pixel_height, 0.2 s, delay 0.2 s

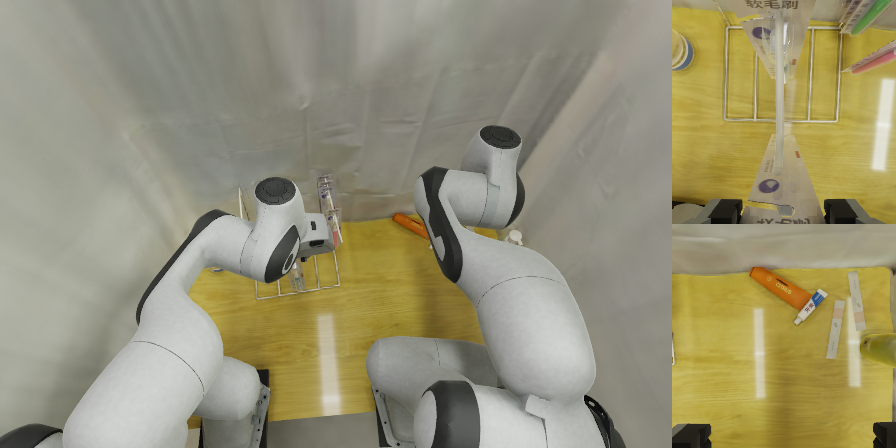R 283 780 435, 1 100 -2, 100 0 8, 78. L -108 814 346, -1 100 -3, 98 1 19, 41. Camera 1126, 0 88 48, 100 1 0

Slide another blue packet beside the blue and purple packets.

R456219347500500500500 L290255314500503498496
